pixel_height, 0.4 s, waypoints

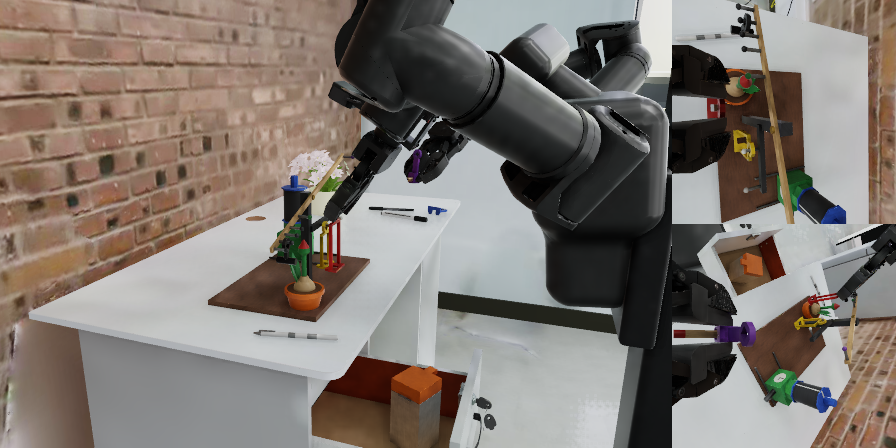R 185 231 1251, -61 61 -50, -63 0 77, 18. L 2 241 955, -51 83 21, 38 0 92, 22. Camera 423, 0 27 96, 100 0 0

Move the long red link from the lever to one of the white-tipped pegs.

R416176192500500500482 L356213174500507498478
